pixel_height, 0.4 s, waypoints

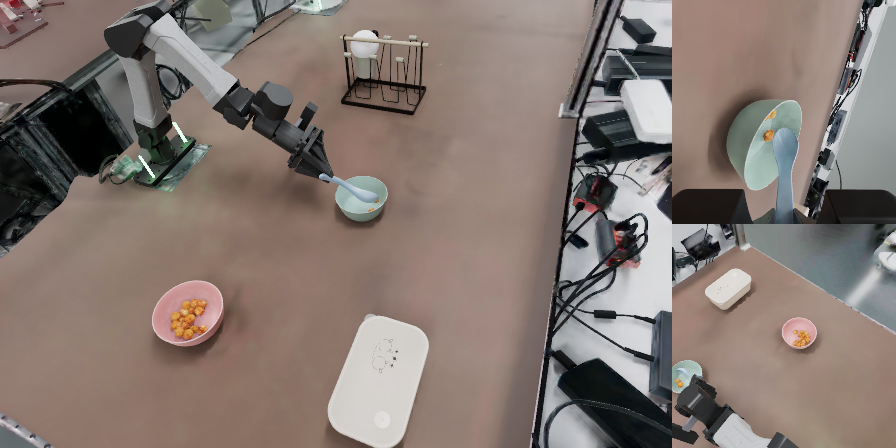R -93 631 682, 79 53 -31, 55 -83 -3, 14. Camera 733, -9 76 65, 99 11 0

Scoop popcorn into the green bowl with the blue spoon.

R324178099499501500486
